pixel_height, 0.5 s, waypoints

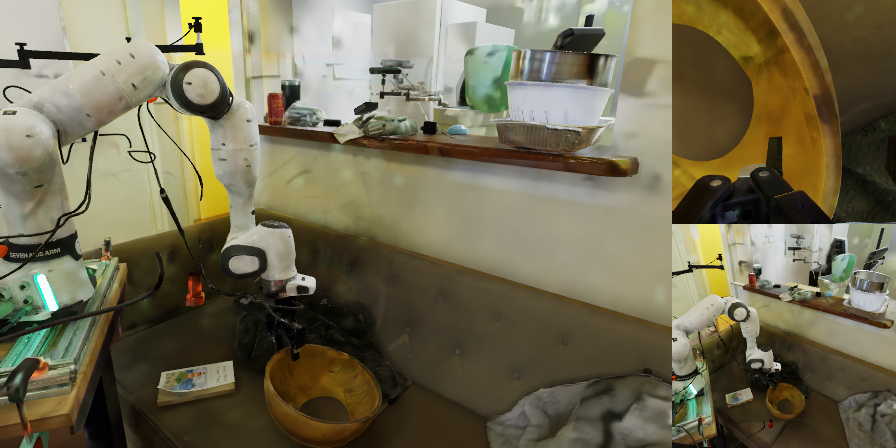R -125 662 954, 7 100 -7, -70 10 70, 60. Camera 780, 0 31 95, 100 0 0

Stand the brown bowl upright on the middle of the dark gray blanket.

R291359099500500499440
